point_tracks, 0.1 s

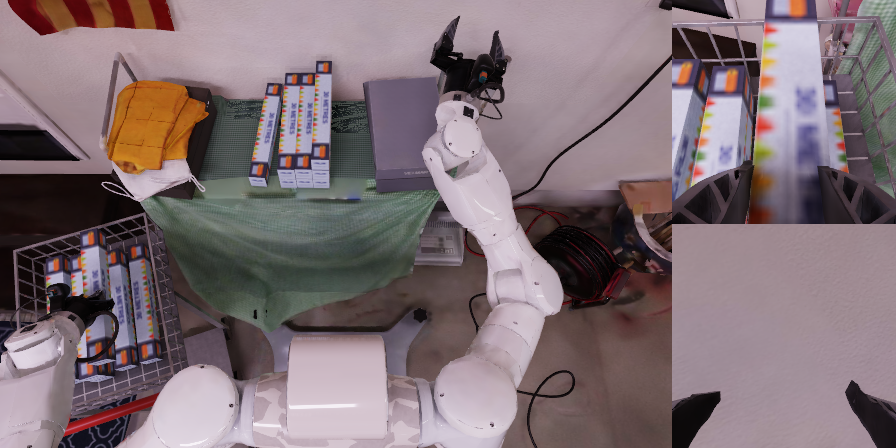R 273 -379 850, 25 -94 21, 94 29 20, 88. L -566 168 998, -16 -26 95, 96 -25 10, 37. Camera 1024, 0 -38 -93
0: (461.5, 86.7, 0.825)
1: (449.1, 23.5, 0.839)
2: (496.2, 44.2, 0.861)
10: (72.5, 320.2, 0.884)
11: (106.5, 292.5, 1.001)
12: (81.8, 298.9, 0.996)

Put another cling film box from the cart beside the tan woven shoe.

10: (78.7, 314.5, 0.849)
11: (106.7, 285.8, 0.963)
12: (97.7, 287.5, 0.961)
